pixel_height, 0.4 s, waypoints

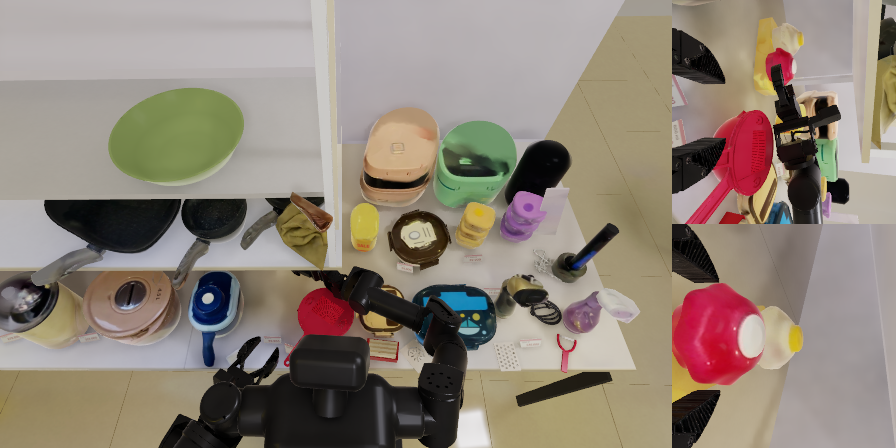R -153 1235 713, -58 29 76, 80 0 60, 105. L -230 1182 341, 48 25 84, 87 0 -49, 59. Camera 1321, -2 83 55, 100 2 0

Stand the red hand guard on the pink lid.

R299247077500500500482 L267346139500500500501
